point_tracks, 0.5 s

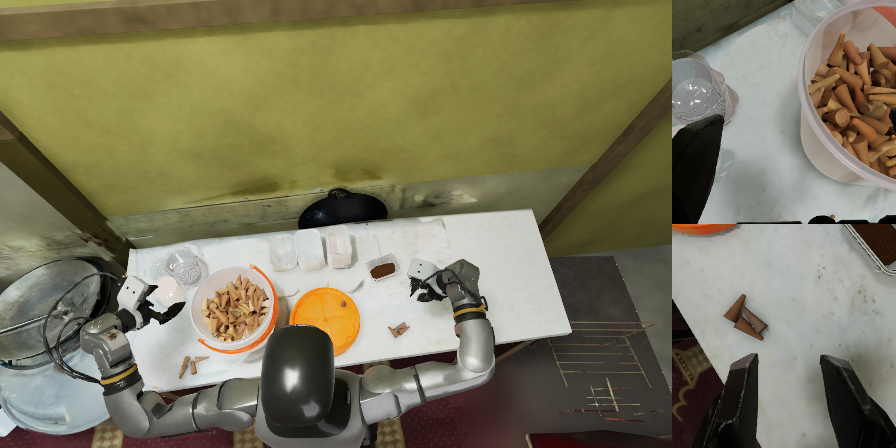R 221 178 980, -33 41 85, 37 -77 52, 31. L -393 169 888, 42 -29 86, 88 38 -29, 82. Camera 1114, 0 -52 -86
0: (449.1, 280.0, 0.878)
1: (419.2, 301.9, 0.966)
2: (424.3, 284.7, 0.993)
10: (120.9, 322.7, 0.784)
11: (183.9, 306.3, 0.873)
12: (151.4, 287.1, 0.903)

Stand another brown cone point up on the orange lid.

0: (435.5, 278.0, 0.915)
1: (404.2, 297.6, 1.001)
2: (411.2, 282.4, 1.029)
